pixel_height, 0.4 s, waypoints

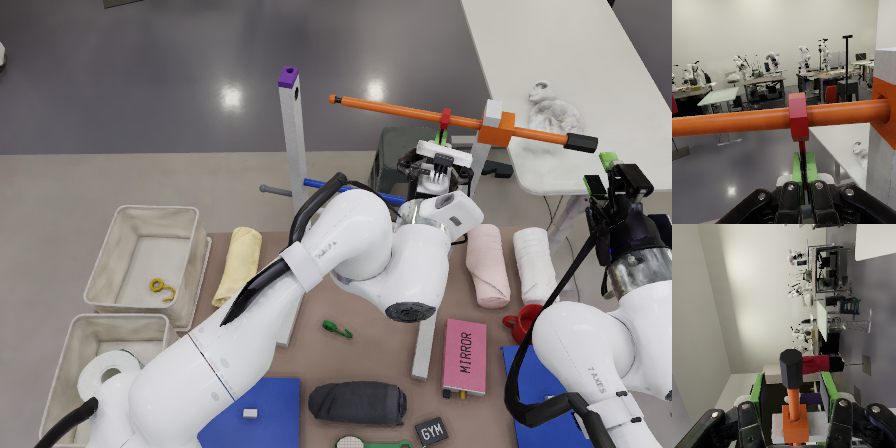R 412 628 513, -4 1 100, -1 100 -1, 53. L 182 678 623, 24 0 97, 97 0 -24, 5. Camera 1233, 0 84 55, 100 0 0

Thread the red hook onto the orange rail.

R600170604500500500501 L449141555500500500495
